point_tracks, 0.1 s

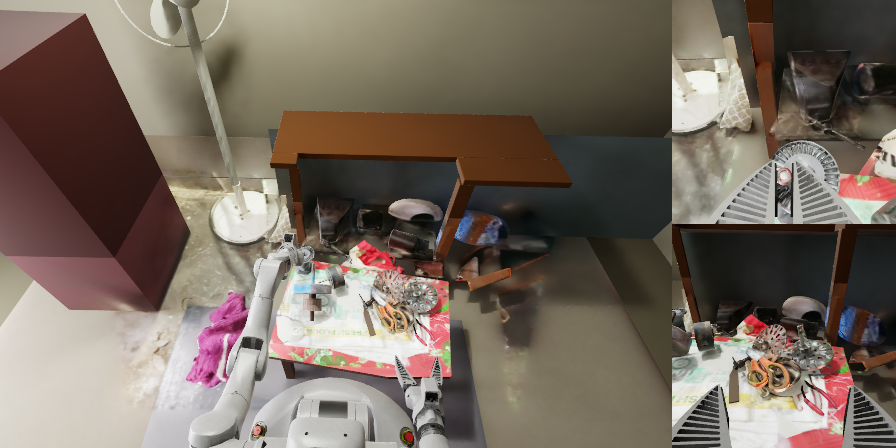R 259 437 1124, 4 -43 90, 100 2 -4, 119. L -164 114 1482, 8 -7 99, 99 8 -8, 15. Camera 1337, 0 -66 -75
0: (423.2, 392.0, 1.015)
1: (394.7, 359.1, 1.126)
2: (438.2, 360.7, 1.121)
10: (291.4, 255.4, 1.362)
11: (301.3, 251.3, 1.480)
12: (293.2, 250.6, 1.483)

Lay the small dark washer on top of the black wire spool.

0: (414.1, 381.1, 1.054)
1: (385.8, 352.9, 1.166)
2: (427.4, 352.1, 1.165)
10: (291.7, 257.9, 1.373)
11: (299.8, 253.6, 1.492)
12: (295.1, 253.2, 1.493)
